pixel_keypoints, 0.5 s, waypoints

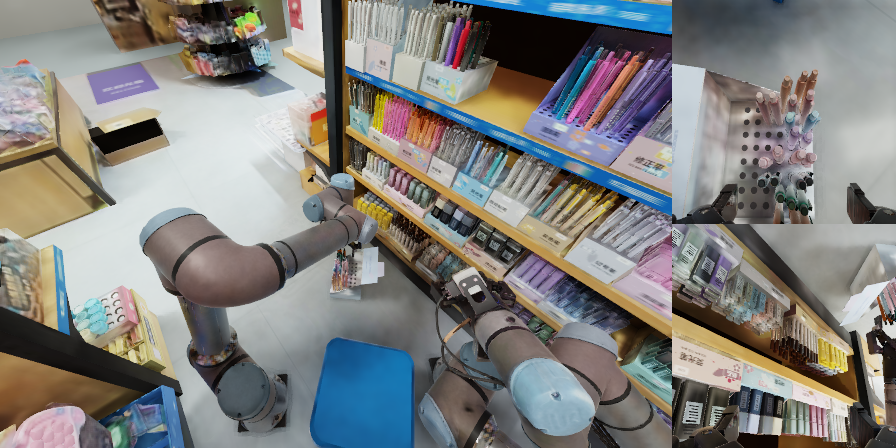R 286 120 605, 6 -33 94, -100 3 7, 88. L 19 118 992, 0 82 57, -99 -7 10, 86. Camera 966, -3 -65 -76

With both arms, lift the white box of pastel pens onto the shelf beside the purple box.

R645625500647576500596577500 L505511505490546505521550504
